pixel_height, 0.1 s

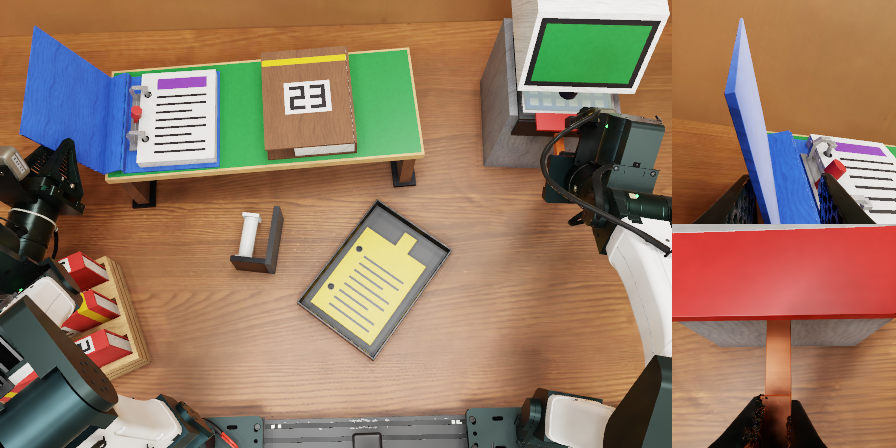R 320 779 366, 2 78 63, 100 1 -4, 12. L -407 713 368, 13 6 99, 96 -26 -11, 31. Camera 931, -2 94 33, 100 2 0

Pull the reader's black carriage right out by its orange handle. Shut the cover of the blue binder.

R567182161504501500488 L069146237501498544499
